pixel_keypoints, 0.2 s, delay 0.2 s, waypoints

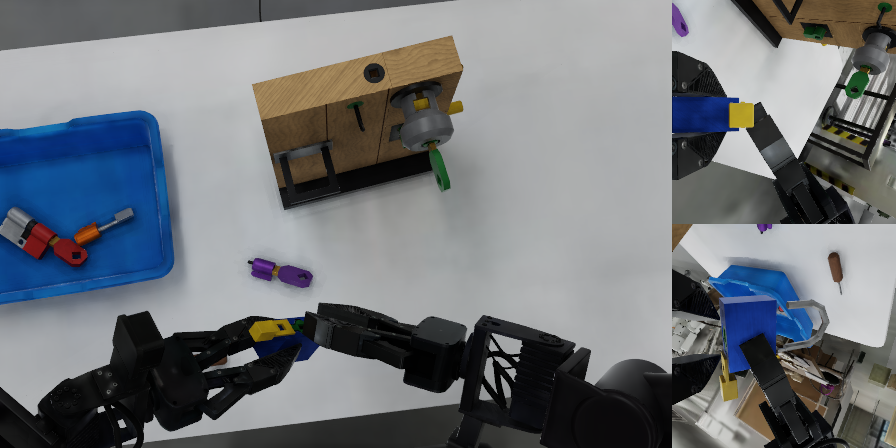R -17 108 937, -92 -23 33, -37 15 -92, 31. L -60 135 952, 82 -24 51, 51 72 -48, 28. Camera 1178, 0 -22 -98

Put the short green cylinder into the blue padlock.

R595668487501616490483635485 L352728500452686507443666493
